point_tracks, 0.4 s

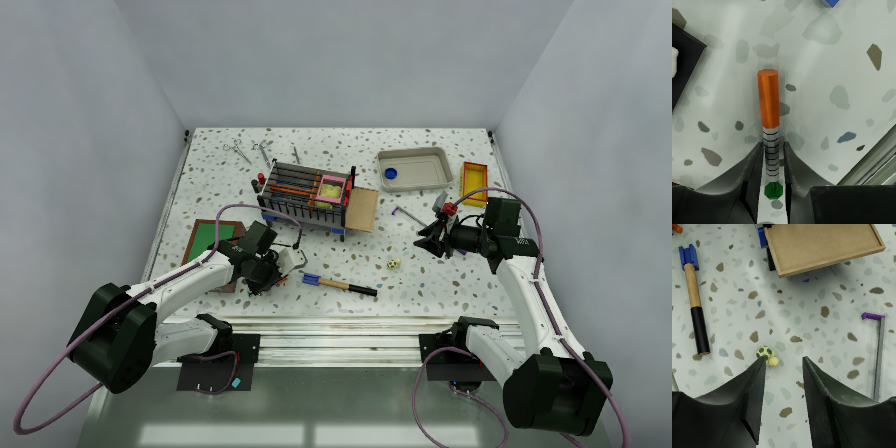R 209 35 781, -80 -17 57, 47 -77 43, 30. L -194 172 871, 26 36 90, 46 78 -44, 15. Camera 860, 0 -49 -87
0: (469.9, 247.9, 0.712)
1: (416.1, 245.8, 0.770)
2: (423.1, 230.1, 0.791)
10: (244.2, 277.0, 0.763)
11: (268.8, 291.1, 0.863)
12: (264.4, 280.4, 0.878)

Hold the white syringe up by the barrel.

0: (466.4, 246.1, 0.714)
1: (412.4, 245.7, 0.768)
2: (419.7, 229.1, 0.794)
10: (242.5, 274.2, 0.752)
11: (266.9, 286.5, 0.855)
12: (264.3, 280.3, 0.864)
